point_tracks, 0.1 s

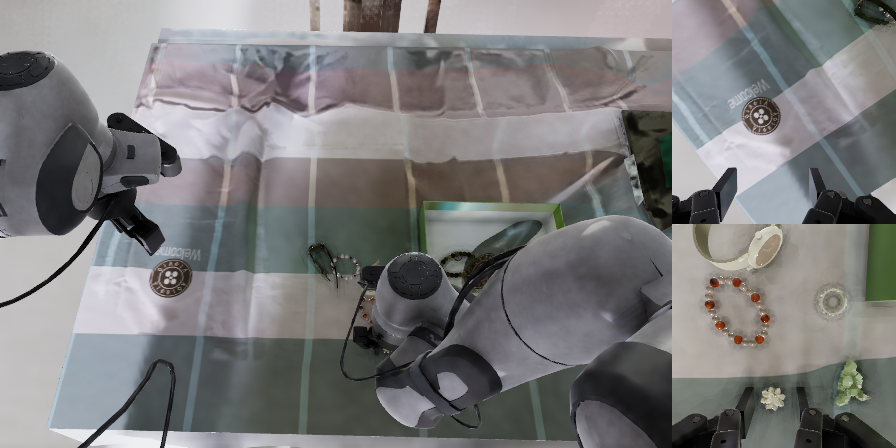R 98 230 960, 0 47 88, 100 2 -1, 39. L -305 20 797, 0 48 88, 80 53 -29, 63. Camera 964, 0 -48 -88
0: (395.1, 328.9, 0.854)
1: (372.7, 347.4, 0.960)
2: (404.4, 348.2, 0.960)
10: (108.1, 195.4, 0.692)
11: (156.9, 251.2, 0.785)
12: (120.0, 222.6, 0.809)

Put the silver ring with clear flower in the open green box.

0: (394.9, 328.4, 0.854)
1: (381.9, 347.3, 0.960)
2: (394.8, 347.6, 0.959)
10: (108.2, 195.4, 0.692)
11: (156.8, 251.1, 0.785)
12: (120.1, 222.8, 0.809)
